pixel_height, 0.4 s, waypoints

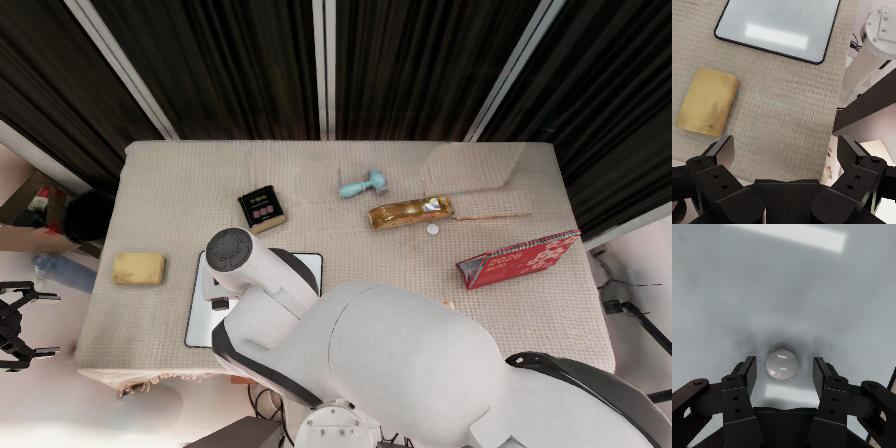R -143 810 170, 0 100 2, -18 -2 98, 47. L -496 674 85, 46 88 12, 26 0 -96, 85. Camera 843, 2 92 39, 100 -2 0

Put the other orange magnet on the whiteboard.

R341296069499504500501 L054325169500500500501
